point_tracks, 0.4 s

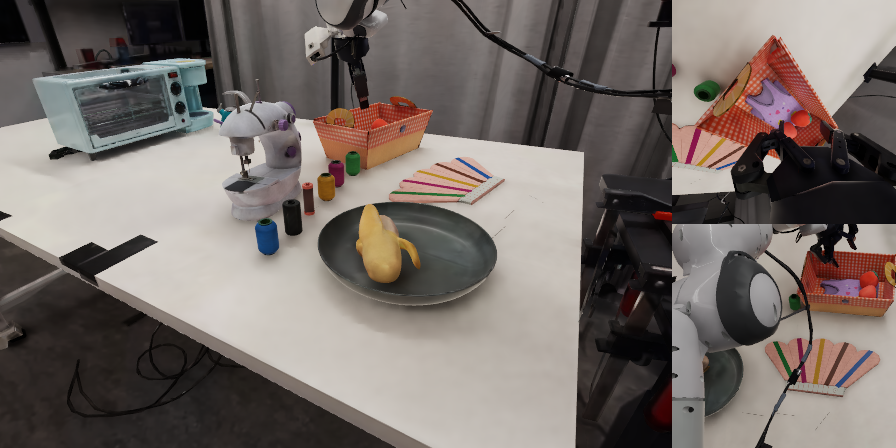R 66 -312 931, 23 65 73, -9 -73 68, 66. Camera 320, -3 -87 -49
0: (353.1, 51.6, 0.844)
1: (364.9, 107.9, 0.901)
2: (360.0, 90.6, 0.960)

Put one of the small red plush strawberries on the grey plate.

0: (377.6, 75.2, 0.910)
1: (382.6, 127.0, 0.969)
2: (377.5, 109.5, 1.027)
